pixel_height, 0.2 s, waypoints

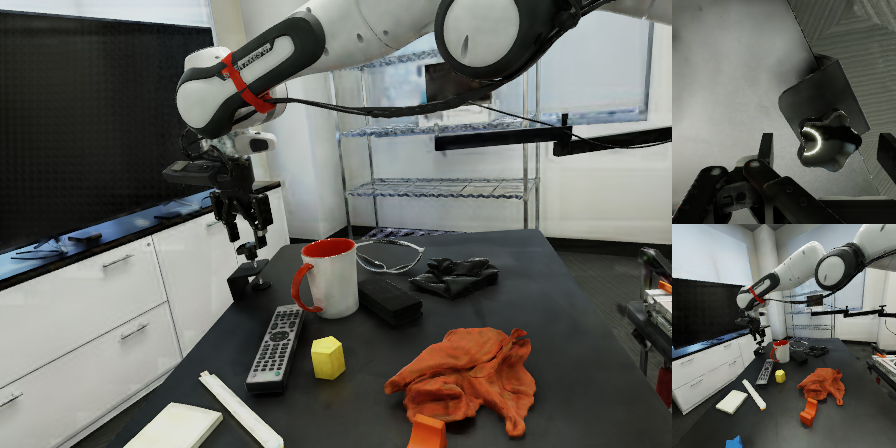R -206 253 804, -1 100 5, -77 -4 63, 77. Camera 349, -4 28 96, 99 14 0

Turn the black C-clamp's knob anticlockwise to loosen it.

R247248086501500502501
